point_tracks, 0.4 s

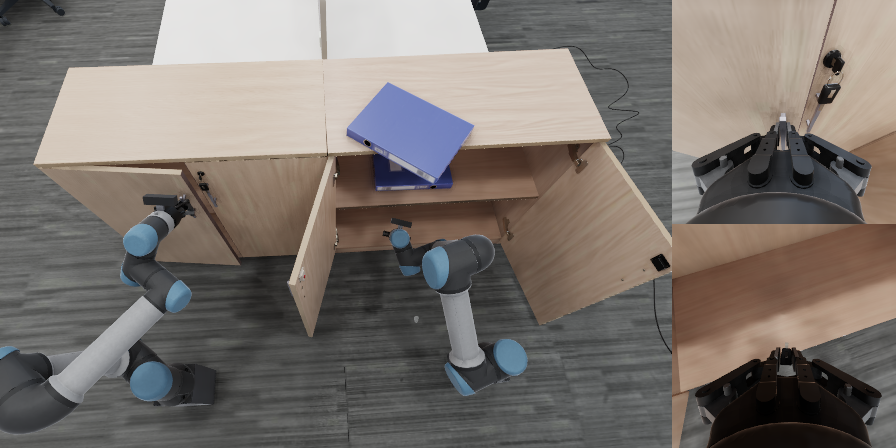R 285 57 1800, 10 0 100, 97 24 -10, 18. L -508 -68 1255, 4 -40 91, 100 5 -2, 9. Camera 948, 0 -44 -90
0: (397.3, 237.0, 1.681)
1: (391.8, 235.0, 1.802)
2: (399.6, 237.0, 1.798)
10: (167.3, 217.4, 1.145)
11: (187.8, 203.7, 1.254)
12: (179.1, 203.3, 1.255)

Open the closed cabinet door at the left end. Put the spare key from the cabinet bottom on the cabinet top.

0: (408.6, 239.2, 1.554)
1: (403.9, 234.5, 1.674)
2: (408.3, 235.5, 1.672)
10: (159.9, 227.3, 1.128)
11: (182.3, 212.7, 1.237)
12: (176.2, 212.0, 1.238)
